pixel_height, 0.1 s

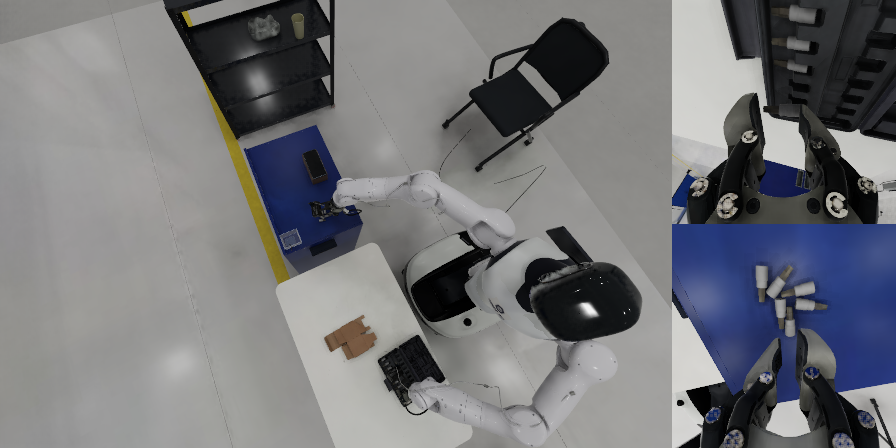R -20 1329 491, -28 96 1, -19 -6 98, 14. L 308 1467 -329, -14 97 -21, 84 23 50, 32. Camera 1531, 0 95 30, 100 0 0

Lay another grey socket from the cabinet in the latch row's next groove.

R332211201500500500499 L404394064500500500489
